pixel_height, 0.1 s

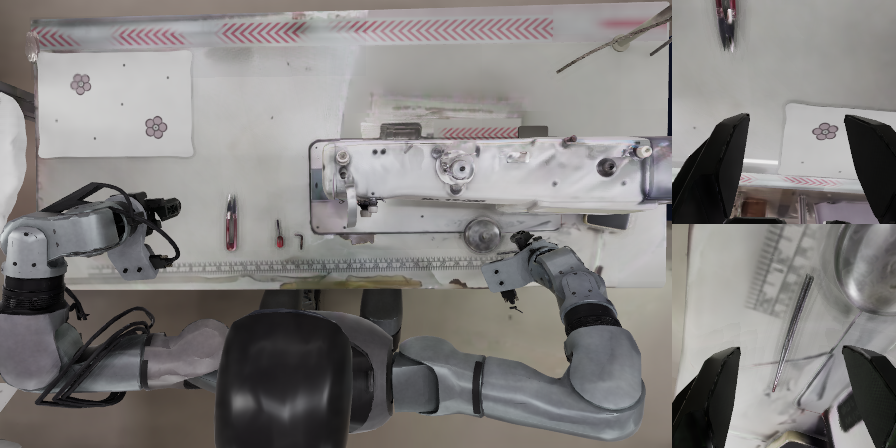R 323 734 -73, 13 99 3, -37 2 93, 57. L -296 618 10, 0 99 17, -100 1 -7, 54. Camera 768, -3 100 -3, 100 3 0

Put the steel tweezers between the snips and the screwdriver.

R530253038501502497499 L158207149500500500501
